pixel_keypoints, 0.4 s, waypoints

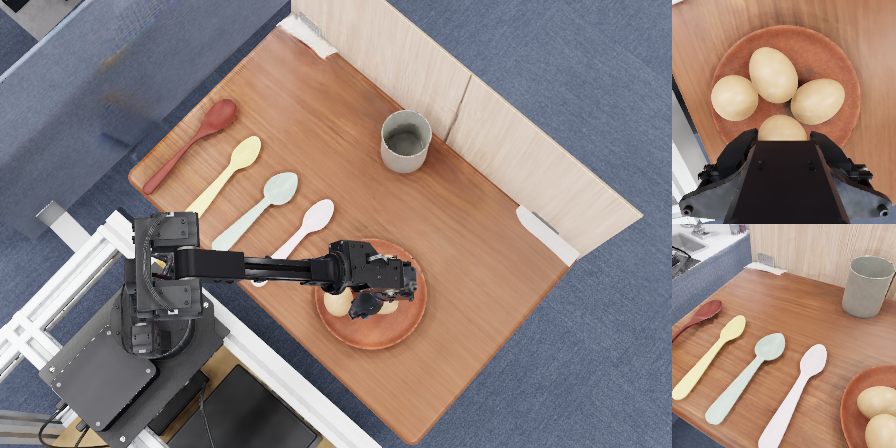R 59 100 1160, -1 26 97, 83 -54 15, 41. Camera 1210, -2 -25 -97

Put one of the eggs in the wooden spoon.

R522521480501564484541544479
